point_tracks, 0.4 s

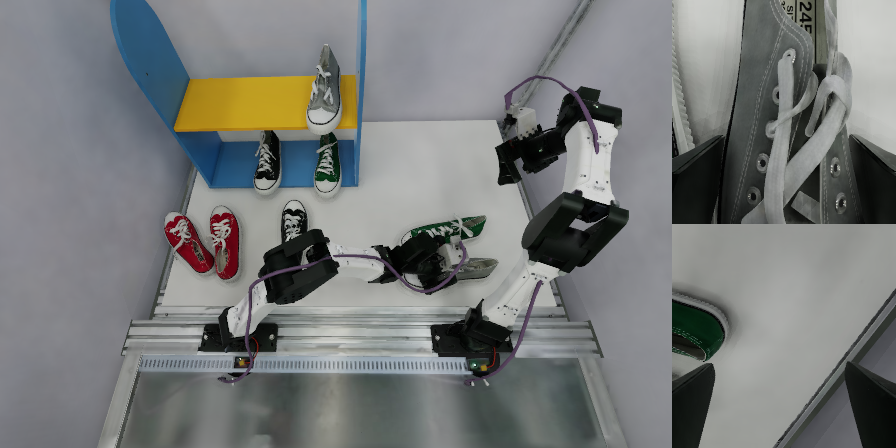R 477 -140 819, -21 7 98, 87 -45 22, 85. L 301 132 860, 89 12 45, 12 88 -47, 79. Camera 859, -3 -47 -88
0: (553.4, 159.6, 0.702)
1: (498.4, 180.3, 0.808)
2: (527.3, 164.1, 0.831)
10: (409.4, 268.4, 0.807)
11: (447.6, 288.0, 0.837)
12: (437.7, 254.6, 0.884)

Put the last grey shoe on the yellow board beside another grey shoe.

0: (553.5, 159.5, 0.702)
1: (498.4, 180.3, 0.807)
2: (527.4, 164.0, 0.831)
10: (404.4, 262.3, 0.755)
11: (440.9, 273.1, 0.805)
12: (432.9, 253.2, 0.832)
